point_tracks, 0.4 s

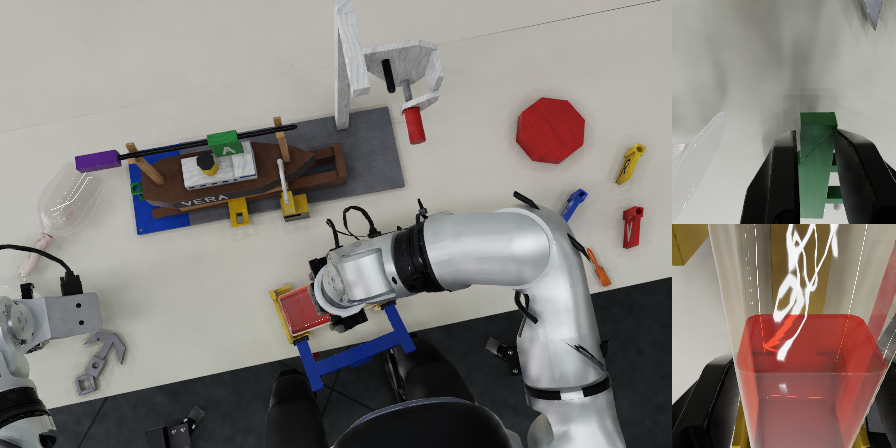R -11 98 790, -17 27 95, 38 91 -19, 55. L -378 138 787, -16 23 96, 25 95 -18, 16. Camera 844, 0 -19 -98
0: (345.4, 284.1, 0.677)
1: (316.8, 273.4, 0.797)
2: (338.8, 328.3, 0.783)
10: (5.4, 326.2, 0.672)
11: (40.6, 346.4, 0.784)
12: (36.1, 318.8, 0.791)

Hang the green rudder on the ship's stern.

0: (347.2, 284.1, 0.690)
1: (320.2, 274.8, 0.811)
2: (340.3, 325.0, 0.798)
10: (5.3, 326.0, 0.672)
11: (39.7, 340.3, 0.786)
12: (37.2, 324.8, 0.789)
